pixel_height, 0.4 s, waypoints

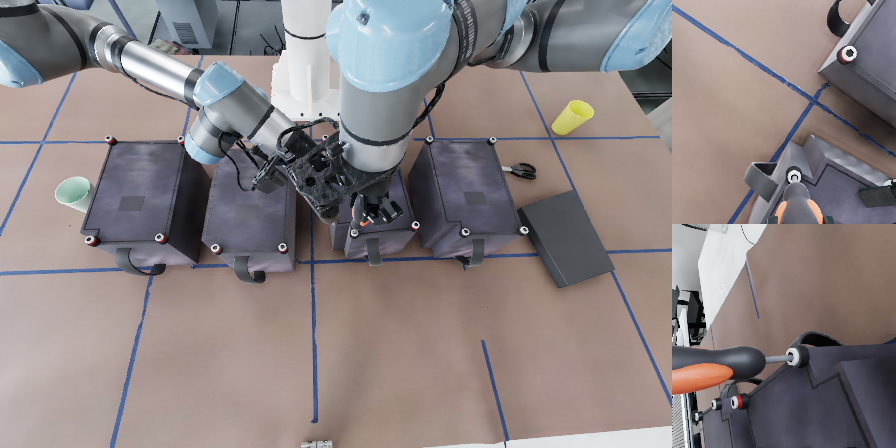R 48 514 297, 74 59 -32, -55 80 23, 56. L 63 424 219, 6 100 3, -59 1 81, 33. Camera 705, 4 91 41, 100 -5 0

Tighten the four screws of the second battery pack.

R347196187500500501501 L401198305500421500477
